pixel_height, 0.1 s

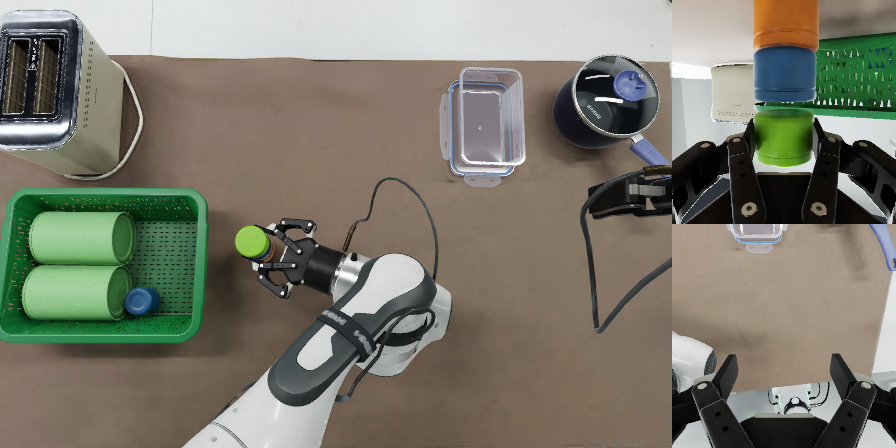R 347 463 91, 10 99 2, 99 -10 -5, 87. L -125 753 89, -91 23 35, -36 0 -93, 51. Camera 862, 2 99 16, 100 -2 0

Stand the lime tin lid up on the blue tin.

R637212399500500500499 L255245101500499500460
